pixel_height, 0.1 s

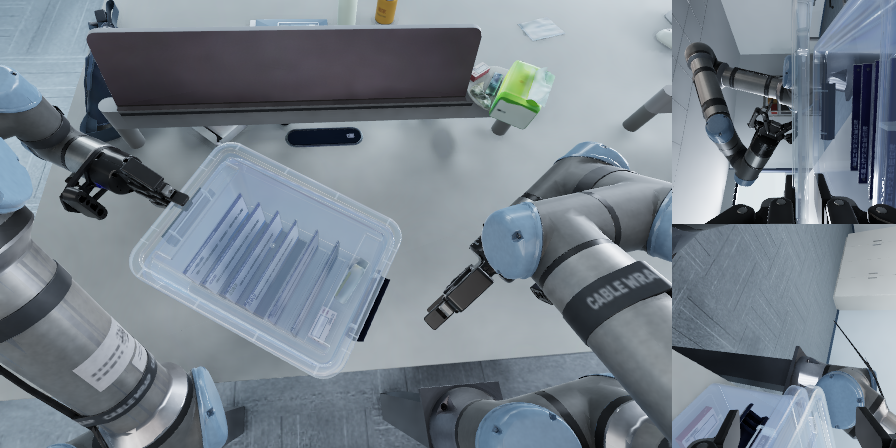R 165 519 85, -66 47 -59, -35 -88 -31, 79. L -249 542 288, 91 0 -42, 0 100 1, 16. Camera 757, 4 91 42, 100 -4 0

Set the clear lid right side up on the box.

R431319238500500500501 L186208195502500503484
